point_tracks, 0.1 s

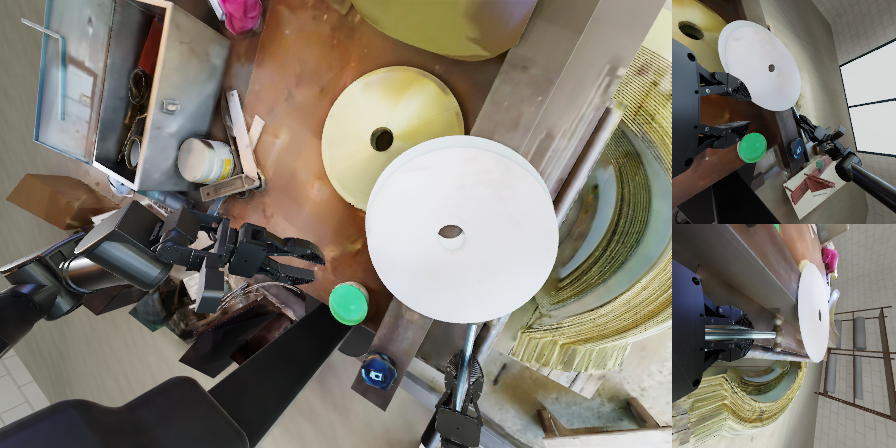R 284 292 638, 29 -89 34, 92 16 -37, 19. L -43 84 570, 86 28 42, -47 74 47, 40. Camera 707, -40 10 -91
0: (457.7, 419.0, 0.598)
1: (456.4, 354.6, 0.646)
2: (475.7, 360.5, 0.631)
10: (253.5, 252.0, 0.520)
11: (307.3, 277.0, 0.584)
12: (320.7, 256.4, 0.556)

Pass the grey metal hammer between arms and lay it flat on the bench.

0: (459.8, 449.6, 0.574)
1: (459.0, 381.2, 0.617)
2: (469.3, 383.9, 0.609)
10: (248.8, 243.0, 0.505)
11: (306.4, 265.2, 0.571)
12: (318.5, 243.7, 0.540)
